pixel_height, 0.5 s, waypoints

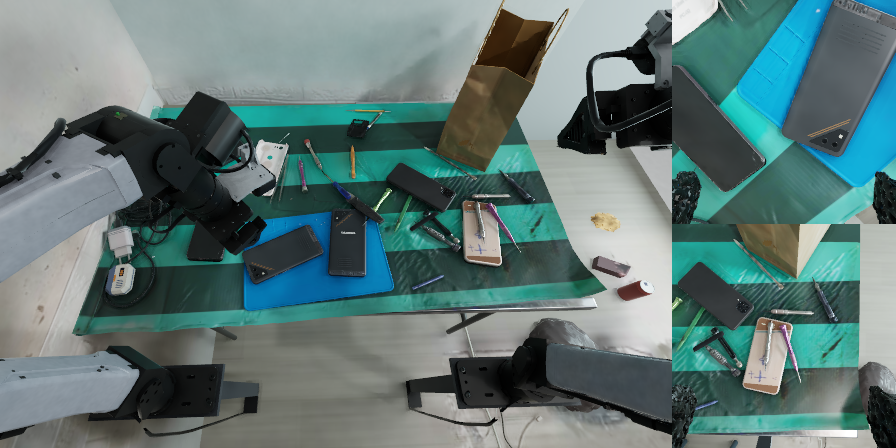R 359 300 298, -1 88 48, 100 -1 5, 94. L -168 470 257, 8 98 19, 73 8 -68, 94. Camera 609, 1 88 48, 100 -1 0

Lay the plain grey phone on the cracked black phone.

L280234079499538504500
